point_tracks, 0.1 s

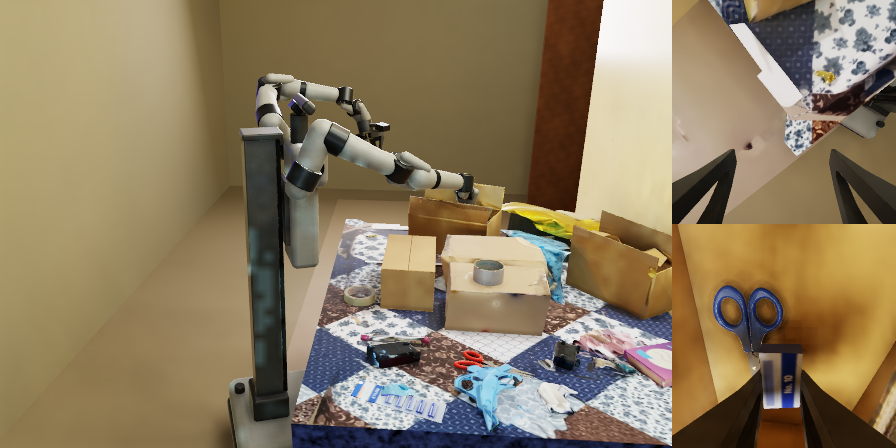R 455 56 2280, 0 95 32, 39 -30 87, 27. L 139 -265 2463, 25 96 9, -71 25 -66, 70. Base. Camera 878, 0 -94 -34
0: (466.5, 207.4, 2.242)
1: (462.8, 241.8, 2.260)
2: (465.5, 237.6, 2.301)
10: (364.6, 124.3, 2.452)
11: (364.2, 157.0, 2.434)
12: (380.1, 152.9, 2.493)
base: (0.000, 0.000, 0.000)

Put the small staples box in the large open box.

0: (465.7, 211.4, 2.247)
1: (461.4, 246.2, 2.260)
2: (465.0, 240.9, 2.312)
